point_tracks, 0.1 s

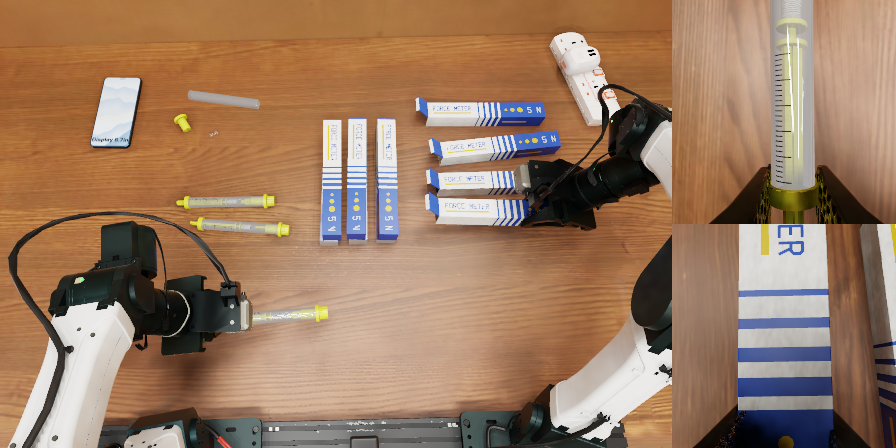R 315 -18 775, -50 32 81, 2 -93 38, 32. L -171 144 714, 43 25 87, 6 95 -30, 21. Camera 801, -1 -34 -94
0: (597.9, 185.0, 0.679)
1: (530.8, 227.9, 0.766)
2: (526.6, 198.9, 0.785)
10: (163.1, 312.7, 0.609)
11: (222.2, 333.5, 0.707)
12: (222.4, 305.9, 0.720)

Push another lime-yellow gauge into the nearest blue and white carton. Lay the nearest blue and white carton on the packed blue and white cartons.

0: (611.0, 175.0, 0.618)
1: (534.6, 217.0, 0.710)
2: (532.7, 186.7, 0.726)
10: (156.3, 282.8, 0.569)
11: (217.6, 297.5, 0.674)
12: (218.5, 283.4, 0.678)
